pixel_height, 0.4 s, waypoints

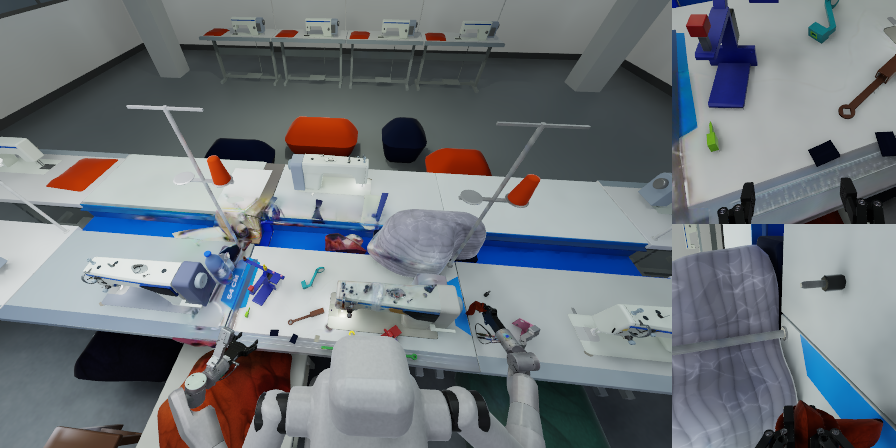R 652 1111 434, -4 37 93, 2 93 -37, 10. L -367 1089 294, 31 58 75, 93 -1 -37, 70. Camera 1210, 0 77 64, 100 1 0

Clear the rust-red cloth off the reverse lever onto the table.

R482306089499503501490
